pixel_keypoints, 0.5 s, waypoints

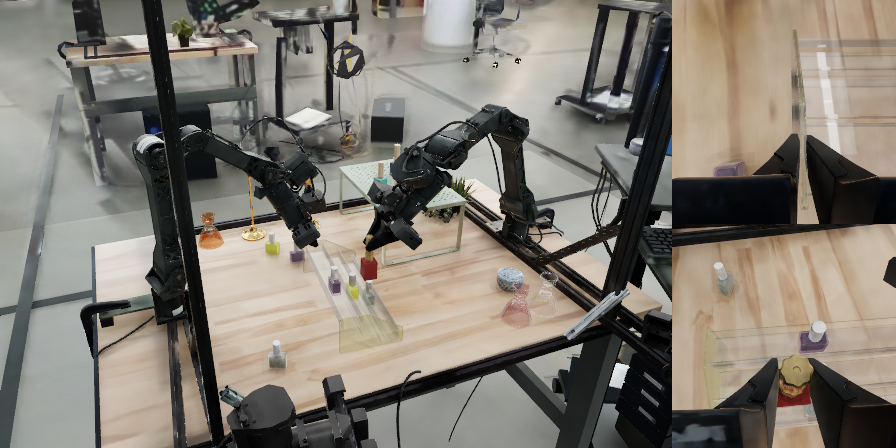R 71 39 1166, -68 70 21, -21 -47 86, 17. L -55 46 1385, 48 70 53, 29 45 -84, 4. Camera 789, 0 -88 -48

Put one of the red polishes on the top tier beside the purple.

R575479487535544493532537480 L452477500479531502477526498
